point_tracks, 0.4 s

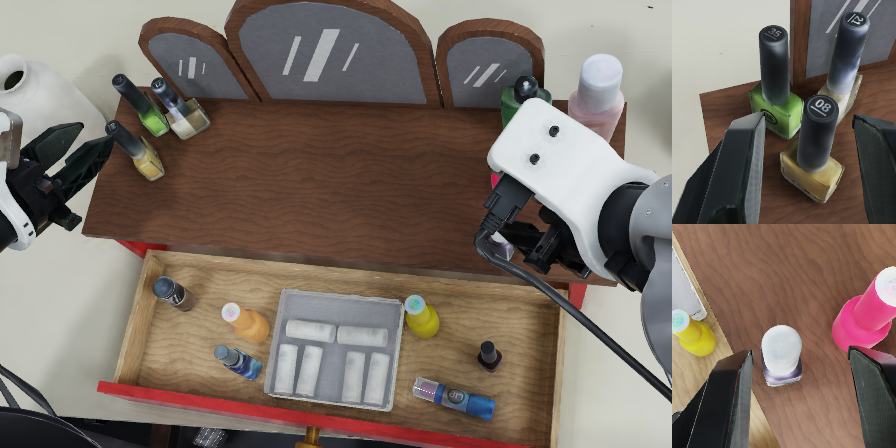R 130 -8 536, -38 -11 92, 59 -79 15, 30. L -208 -74 641, 49 -64 60, 87 35 -34, 30. Camera 709, -23 -35 -91
0: (648.7, 232.6, 0.426)
1: (500.0, 241.1, 0.532)
2: (539.6, 184.8, 0.540)
10: (-18.9, 226.9, 0.570)
11: (112.7, 145.3, 0.633)
12: (67.6, 127.0, 0.650)

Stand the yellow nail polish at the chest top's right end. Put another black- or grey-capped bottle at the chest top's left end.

0: (658.2, 231.2, 0.416)
1: (503.6, 240.8, 0.522)
2: (544.5, 182.4, 0.530)
10: (-33.1, 233.6, 0.560)
11: (104.2, 151.6, 0.622)
12: (58.5, 132.1, 0.640)
